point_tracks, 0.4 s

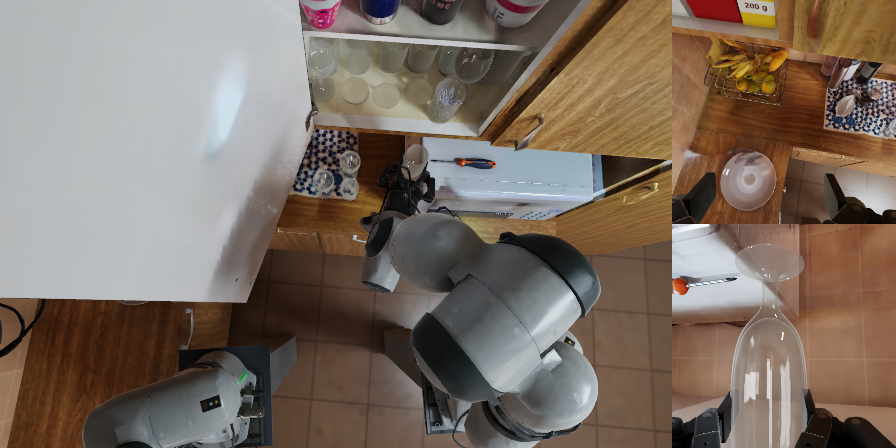R 197 -156 1071, 31 -83 46, -95 -32 7, 56. L -533 -9 752, -4 -29 96, 100 -8 2, 89. Camera 1496, 0 -19 -98
0: (402.5, 200.6, 1.016)
1: (428.5, 167.0, 1.068)
2: (399.6, 157.6, 1.073)
10: (-15.8, 241.6, 0.637)
11: (66.2, 216.7, 0.752)
12: (4.3, 221.5, 0.751)

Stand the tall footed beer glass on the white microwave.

0: (408.4, 180.0, 1.029)
1: (426.3, 145.8, 1.084)
2: (412.8, 141.4, 1.087)
10: (-15.8, 241.6, 0.637)
11: (66.3, 216.7, 0.752)
12: (4.2, 221.5, 0.751)
